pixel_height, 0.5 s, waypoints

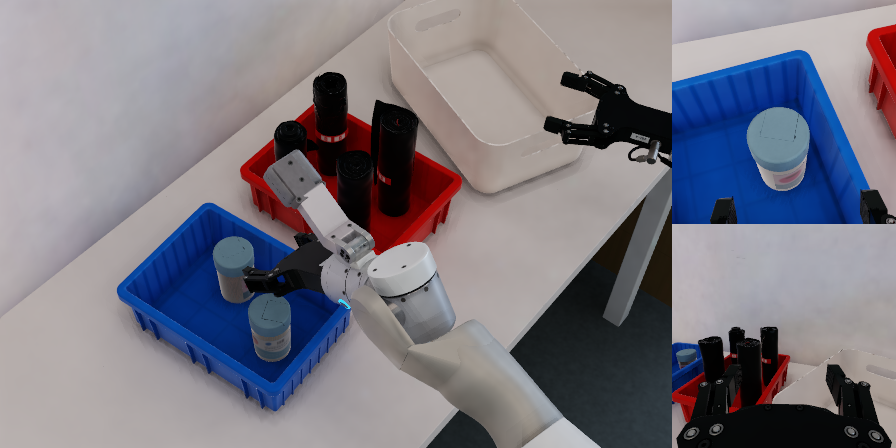R 270 846 875, -93 -3 38, 38 -1 93, 72. L -68 908 687, -53 59 61, 76 0 65, 68. Camera 1048, 0 78 63, 100 0 0

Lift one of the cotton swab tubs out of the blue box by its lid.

L266259129497497496498
